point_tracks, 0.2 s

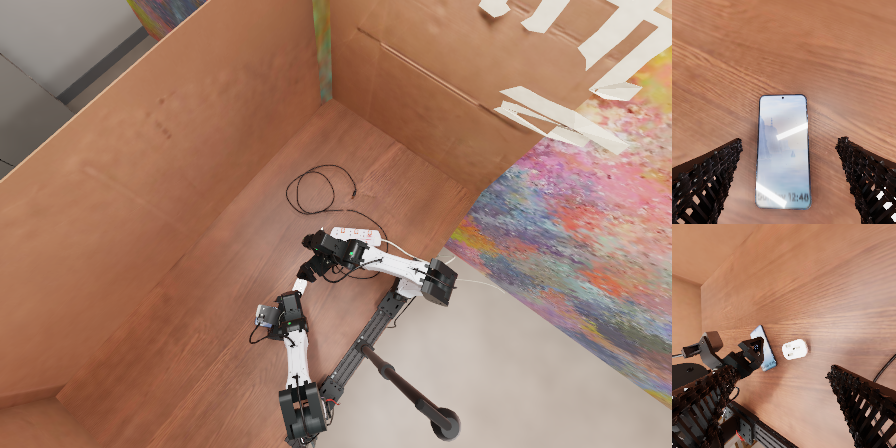R -94 151 1145, -64 37 67, 51 -44 73, 96. L -225 334 1208, -56 12 82, 20 -94 28, 97. Camera 1314, 1 -28 -96
0: (330.6, 257.3, 1.064)
1: (298.5, 277.3, 1.102)
2: (317.9, 259.1, 1.187)
10: (288.8, 319.8, 1.110)
11: (278.1, 299.9, 1.225)
12: (269.9, 332.6, 1.192)

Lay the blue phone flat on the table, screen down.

0: (330.2, 257.0, 1.063)
1: (298.0, 277.1, 1.101)
2: (317.4, 258.6, 1.186)
10: (286.4, 320.0, 1.132)
11: (276.4, 300.9, 1.248)
12: (268.1, 333.2, 1.213)
